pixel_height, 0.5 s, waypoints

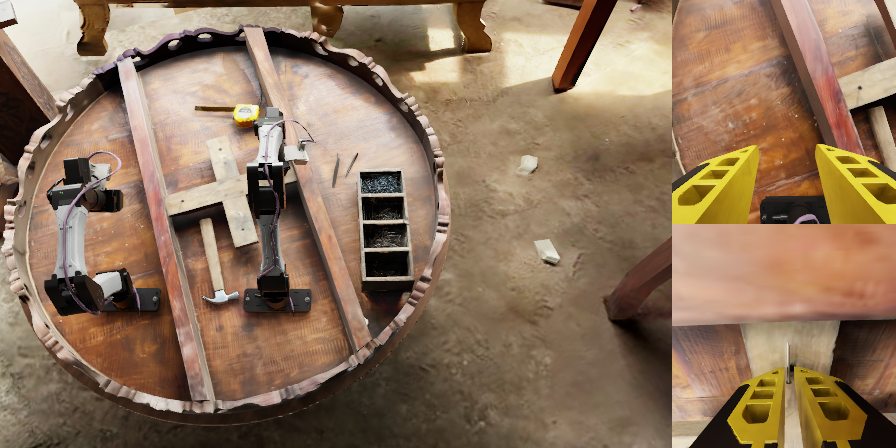R -184 1594 987, 0 100 -1, 32 0 -95, 8. L -645 1450 802, 0 89 45, 100 0 -1, 49. Camera 1670, 0 89 45, 100 0 0

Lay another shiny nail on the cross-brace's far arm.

R278161153501501500499 L108201221500500500501
